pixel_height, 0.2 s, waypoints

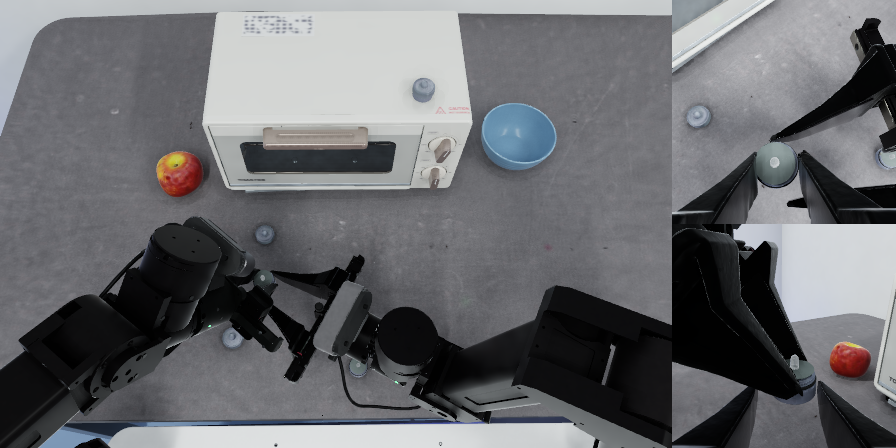R -81 637 221, -88 1 48, 48 0 88, 37. L -97 622 225, 44 75 50, 74 0 -67, 26. Camera 779, -1 90 44, 100 1 0

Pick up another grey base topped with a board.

R274289140499501500463 L260282157500500500494
